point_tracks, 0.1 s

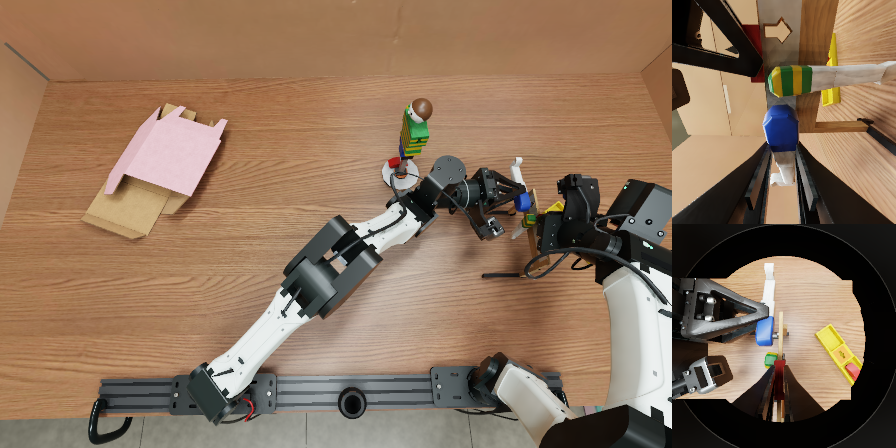R 390 -4 685, 0 -25 97, 100 0 0, 11. L 362 -65 736, 100 -4 5, -4 34 94, 25. Camera 784, 0 -35 -94
0: (587.4, 240.5, 0.569)
1: (536.2, 222.0, 0.685)
2: (553.0, 221.9, 0.685)
10: (457.7, 193.8, 0.730)
11: (510.8, 196.3, 0.757)
12: (522.0, 186.8, 0.715)

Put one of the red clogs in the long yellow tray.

0: (587.3, 240.5, 0.569)
1: (539.3, 222.0, 0.685)
2: (550.0, 221.9, 0.685)
10: (460.1, 195.1, 0.730)
11: (514.2, 196.5, 0.753)
12: (523.0, 189.1, 0.720)
